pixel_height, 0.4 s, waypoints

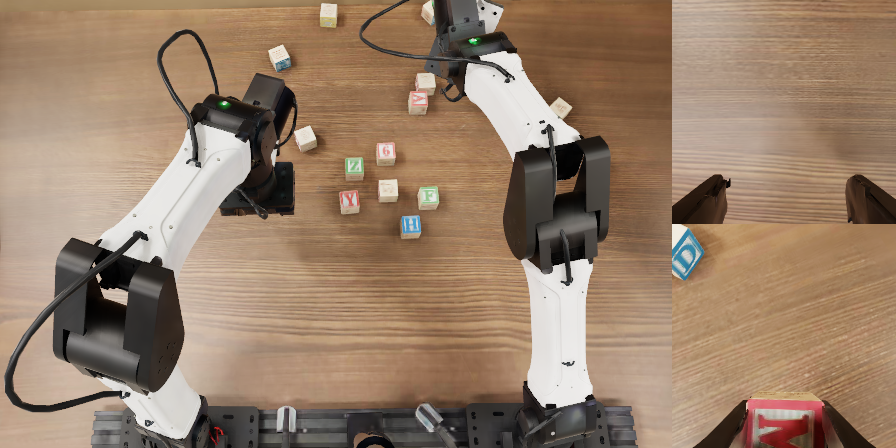R 205 828 572, 21 80 56, 92 3 -40, 30. L -120 790 292, -1 100 0, 100 1 3, 51. Camera 895, -1 95 32, 100 1 0

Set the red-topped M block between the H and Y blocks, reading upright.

R434110085499433500471 L264207104500500500501
